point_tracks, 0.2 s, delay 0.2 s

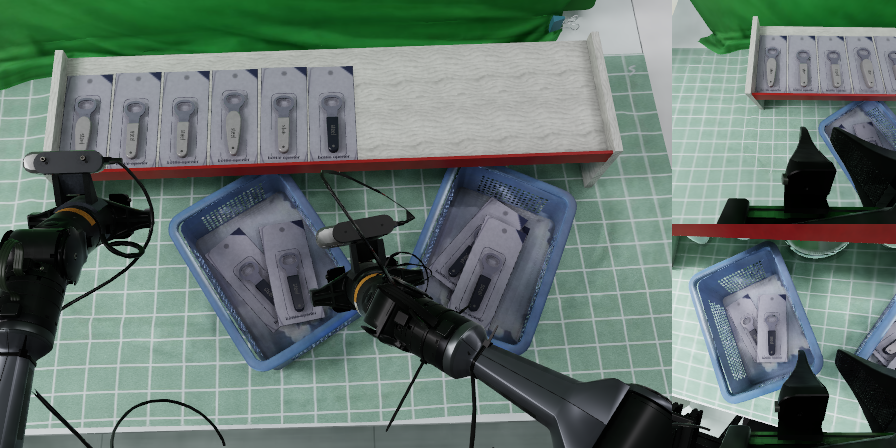R 27 73 942, -17 -7 98, 97 -18 15, 41. L -294 -23 894, -2 -24 97, 100 -3 1, 33. Camera 1024, 0 -35 -94
0: (375.8, 292.3, 0.824)
1: (334.3, 281.9, 0.938)
2: (377.2, 273.2, 0.947)
10: (77.3, 229.1, 0.778)
11: (129.8, 205.9, 0.895)
12: (88.6, 207.2, 0.894)

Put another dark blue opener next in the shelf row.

0: (329.9, 288.4, 0.834)
1: (293.5, 278.3, 0.946)
2: (335.8, 270.2, 0.957)
10: (39.2, 247.4, 0.770)
11: (98.5, 222.4, 0.887)
12: (56.6, 223.5, 0.887)
